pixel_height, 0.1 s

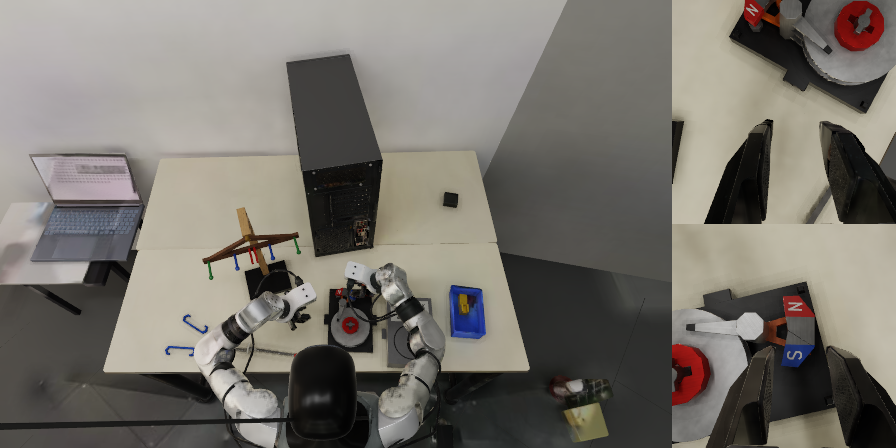R 26 1066 444, -56 81 14, 27 2 96, 31. L -109 1031 363, 45 87 22, 47 -2 -88, 29. Camera 1147, -2 85 53, 100 3 0

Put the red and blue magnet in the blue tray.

R353290073500500500501 L306313116500500500499
